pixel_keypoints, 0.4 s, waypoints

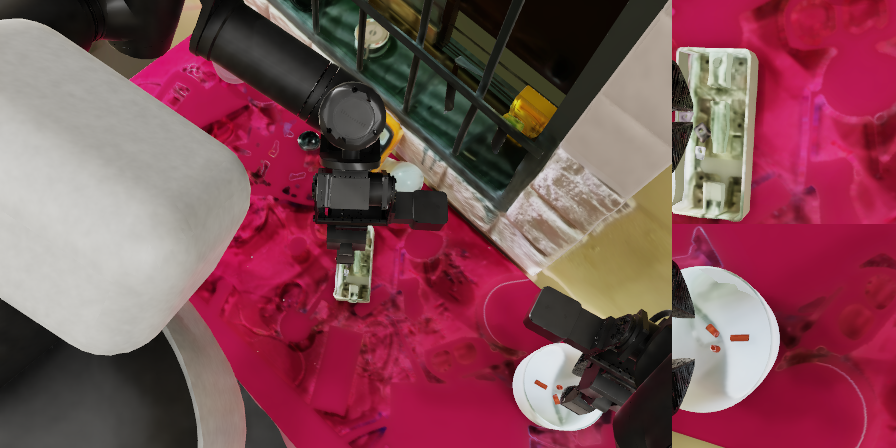R 327 219 805, 1 35 94, 52 -80 30, 28. L 15 43 948, 0 35 94, -5 94 -35, 6. Camera 939, 0 -35 -94

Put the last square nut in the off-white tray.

R774722500730760500743713500 L514501505511560501513518509
